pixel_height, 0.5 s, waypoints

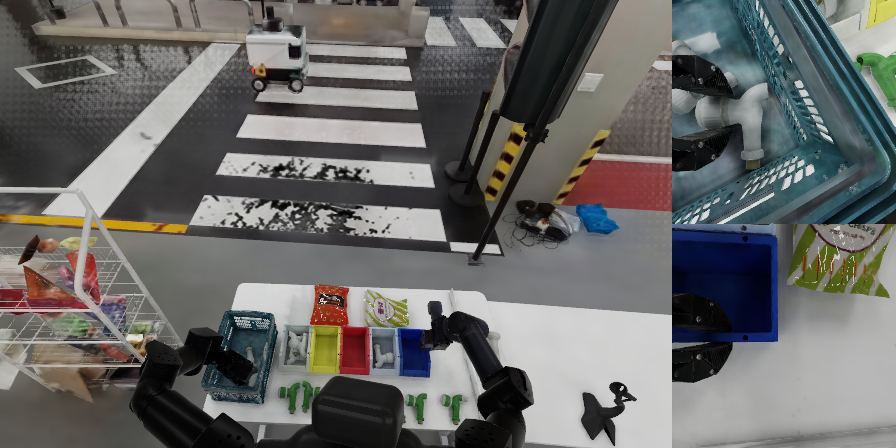R 387 1319 586, 1 98 18, 100 0 -5, 10. L -335 1345 482, 24 97 5, -48 16 -86, 39. Camera 1386, 1 72 70, 100 -1 0

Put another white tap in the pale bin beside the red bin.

R426347067500500500490 L238358152502498499485
